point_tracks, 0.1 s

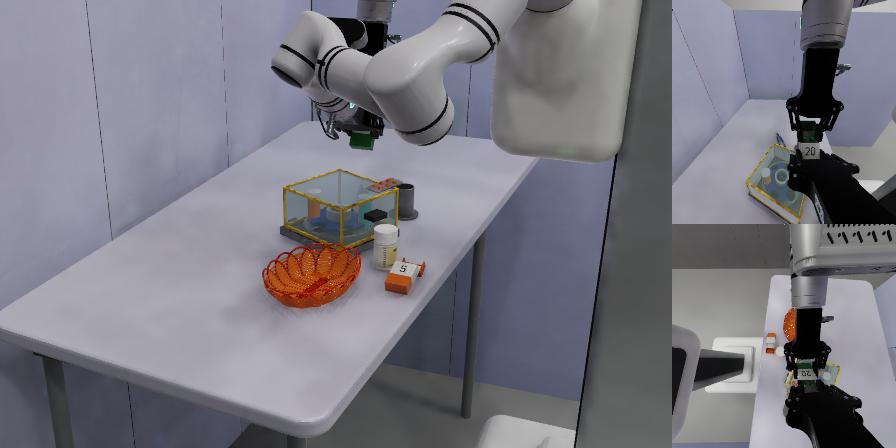R 50 -190 1343, -7 97 22, -94 -14 30, 29. L 44 -152 1337, 27 19 94, 95 13 -30, 36. Camera 592, 1 -92 -39
0: (372.8, 32.7, 1.317)
1: (381.1, 109.2, 1.336)
2: (352.3, 106.3, 1.351)
10: (343.8, 106.7, 1.224)
11: (379.4, 132.6, 1.329)
12: (346.6, 129.3, 1.346)

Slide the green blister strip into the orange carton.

0: (374.1, 25.7, 1.318)
1: (380.9, 102.2, 1.338)
2: (355.0, 99.6, 1.351)
10: (343.8, 106.8, 1.224)
11: (377.6, 132.4, 1.330)
12: (348.4, 129.5, 1.345)
